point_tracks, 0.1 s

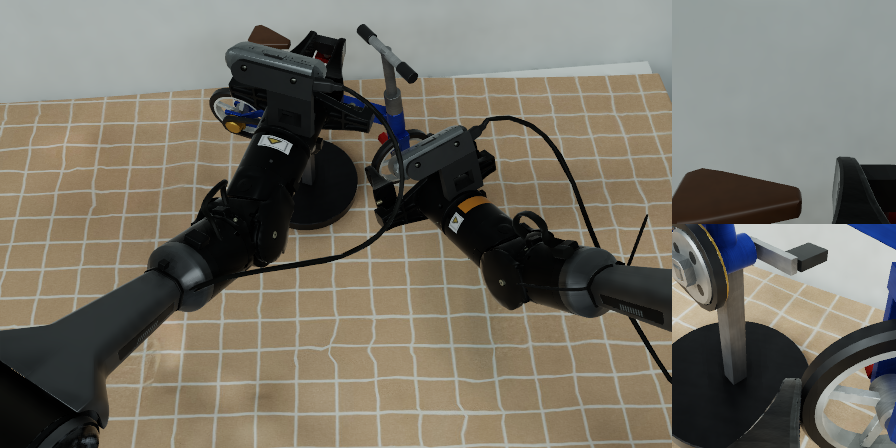R 80 -75 780, -43 -52 74, 87 -47 16, 79. L -12 -180 682, 31 -84 45, 95 27 -15, 25. Camera 776, 0 -48 -88
0: (461.6, 211.9, 0.691)
1: (367.8, 179.6, 0.772)
2: (439.3, 141.1, 0.788)
10: (283.9, 140.5, 0.628)
11: (345.5, 54.7, 0.679)
12: (303.9, 44.4, 0.685)

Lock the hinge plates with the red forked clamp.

0: (461.6, 211.8, 0.691)
1: (382.7, 171.6, 0.775)
2: (424.9, 148.8, 0.785)
10: (285.0, 145.3, 0.630)
11: (335.2, 57.6, 0.684)
12: (316.9, 53.0, 0.687)
